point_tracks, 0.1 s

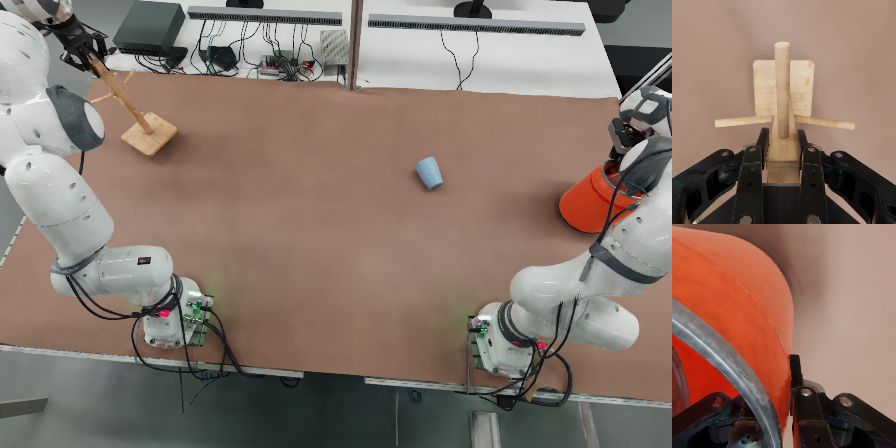R 944 -188 1116, -2 49 87, 12 -86 49, 9. L -743 -486 1017, -1 40 91, 54 -77 35, 26. Camera 1097, 1 -40 -92
0: (637.5, 145.2, 1.011)
1: (609.9, 172.9, 1.109)
2: (607.5, 166.4, 1.123)
10: (72.8, 34.3, 0.908)
11: (106.4, 65.7, 1.025)
12: (94.8, 74.6, 1.009)

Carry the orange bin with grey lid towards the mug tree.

0: (646.5, 139.2, 0.978)
1: (616.3, 166.8, 1.079)
2: (614.6, 162.1, 1.088)
10: (72.7, 34.3, 0.907)
11: (103.2, 68.2, 1.021)
12: (98.1, 72.0, 1.014)
